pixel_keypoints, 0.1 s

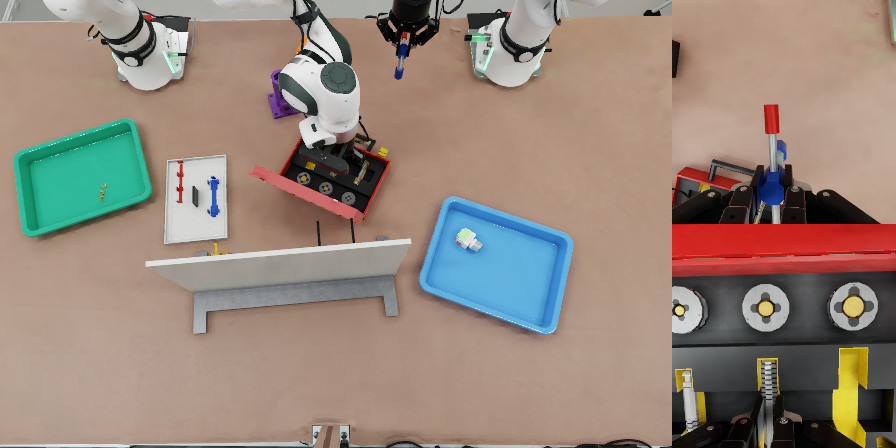R 10 -166 1142, 1 33 94, -90 -41 15, 13. L 155 -402 977, 2 33 94, 98 16 -7, 21. Camera 1043, -1 -33 -94

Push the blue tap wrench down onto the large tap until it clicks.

R505373499508410500501406498 L574178500570241501562240499
